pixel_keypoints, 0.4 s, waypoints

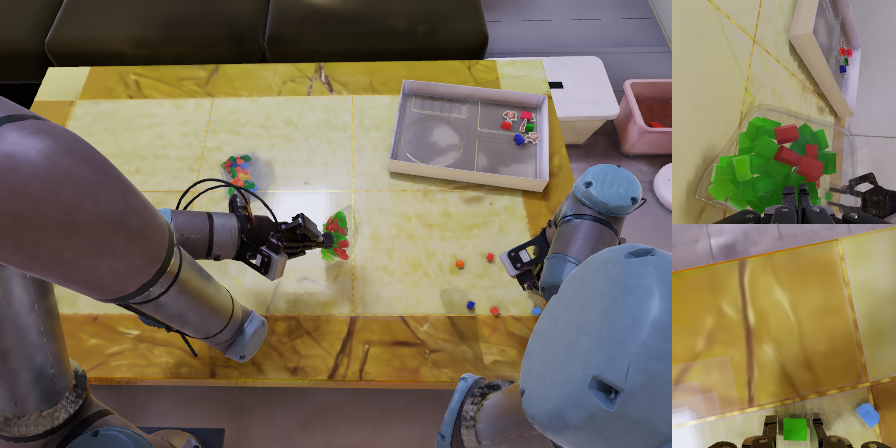R 372 105 882, 4 49 87, -23 86 -47, 25. L -18 30 845, 86 6 50, 45 -52 -72, 4. Camera 857, -4 -49 -87

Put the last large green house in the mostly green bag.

R720540499697575492696589505 L428521500492521502488529498
